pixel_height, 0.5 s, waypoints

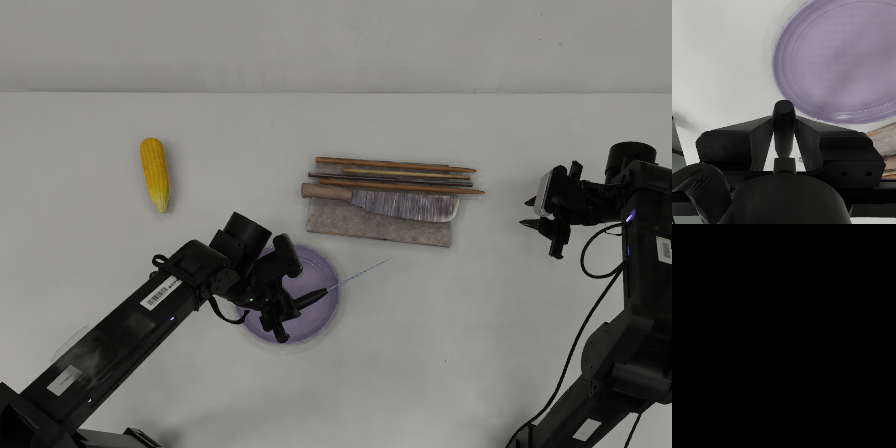R 341 774 419, -48 81 34, -35 18 -92, 33. L -79 785 247, 50 87 1, -40 22 89, 20. Camera 892, -1 89 46, 100 1 0

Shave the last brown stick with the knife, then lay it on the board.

R557226149499516500505 L304276092511522504480
